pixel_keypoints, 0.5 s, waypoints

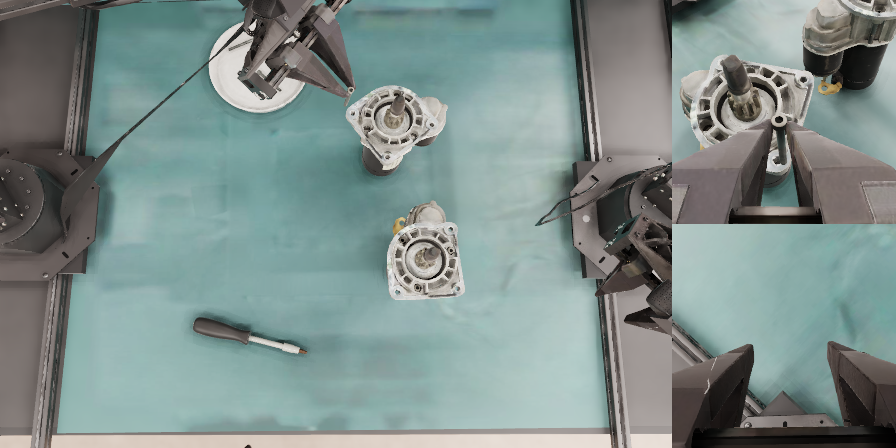R 330 94 597, -32 45 83, -70 -70 12, 39. L 10 -162 600, 69 59 42, -60 79 -12, 7. Camera 799, 2 -19 -98

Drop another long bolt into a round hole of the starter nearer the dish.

R867560500802649499760591500 L449194535521313505530295505
